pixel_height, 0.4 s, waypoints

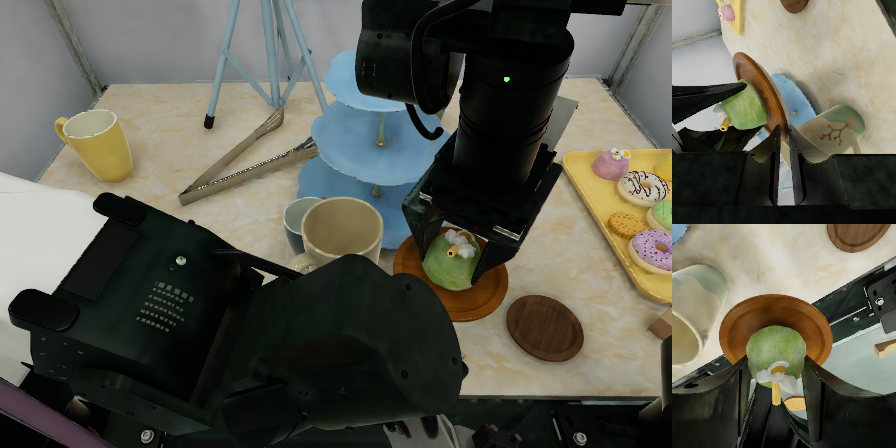R 104 303 238, 11 98 13, 80 -1 -60, 45. L 60 321 200, 66 58 47, -49 81 -31, 8. Camera 477, -1 74 68, 100 2 0

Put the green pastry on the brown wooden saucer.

R453260167500500500498 L410301157500500500492
